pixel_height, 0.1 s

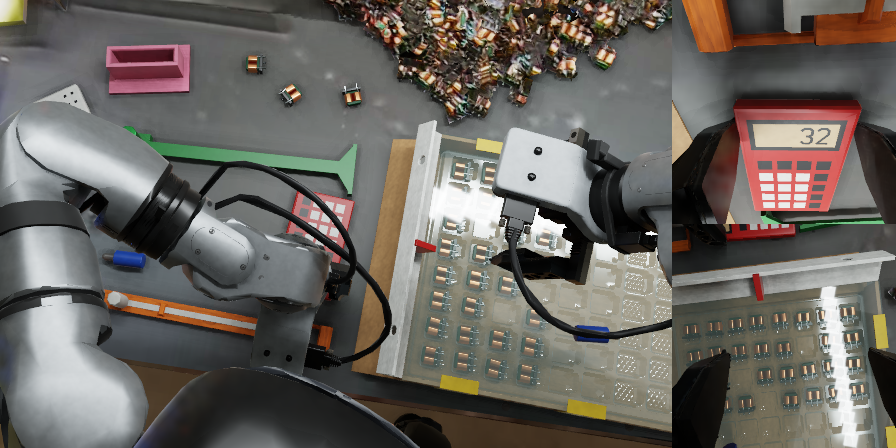R 151 582 146, -47 87 13, 28 1 96, 79. L -32 712 111, 3 99 13, -97 0 23, 62. Camera 724, 0 97 23, 100 0 0

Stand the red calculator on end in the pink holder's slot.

R513214142500500500501 L307280019500502499488
